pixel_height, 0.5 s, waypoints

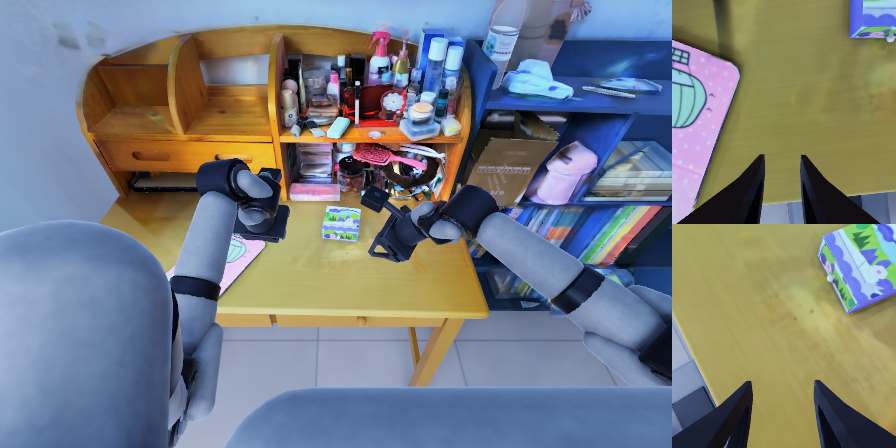R 89 532 460, -51 81 30, 50 0 86, 39. L -136 517 477, 6 92 39, 99 -1 -14, 23. Base. Camera 655, 0 71 70, 100 0 0

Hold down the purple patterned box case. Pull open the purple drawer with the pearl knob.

R378246122500500500501 L271235137500500500501 B522489500
